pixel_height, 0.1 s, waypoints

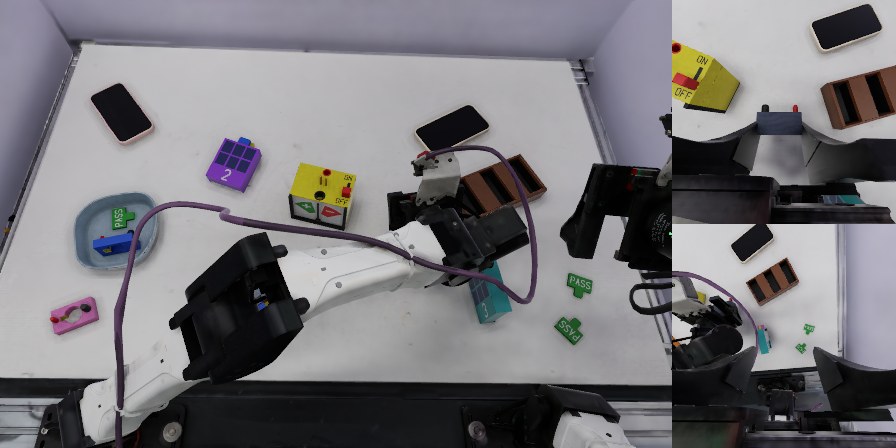R 341 449 215, 7 73 68, 100 -1 -9, 95. L 152 640 324, -11 57 82, 99 -3 16, 62. Camera 698, 3 90 44, 100 -3 0

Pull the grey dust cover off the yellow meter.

R609228249502499500501 L408219043507497506459
